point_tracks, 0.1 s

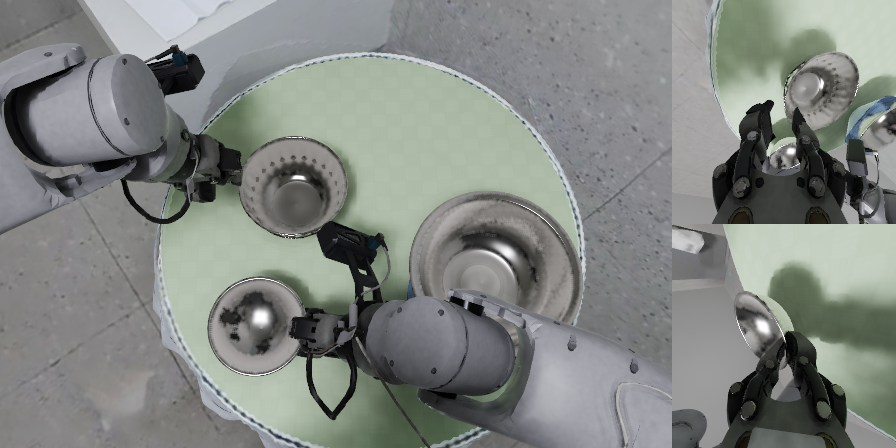R -51 132 651, -64 8 77, 75 28 60, 4. L -138 -58 651, 23 12 97, 97 -14 -21, 23. Camera 715, 0 -34 -94
0: (359.5, 338.3, 0.559)
1: (287.4, 328.2, 0.644)
2: (302.5, 331.1, 0.658)
10: (174.7, 153.8, 0.535)
11: (241.7, 174.8, 0.646)
12: (209.8, 180.3, 0.655)

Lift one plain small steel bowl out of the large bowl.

0: (356.2, 340.2, 0.570)
1: (286.7, 330.3, 0.656)
2: (299.3, 332.7, 0.668)
10: (174.6, 153.9, 0.534)
11: (241.3, 174.9, 0.646)
12: (210.3, 180.3, 0.655)
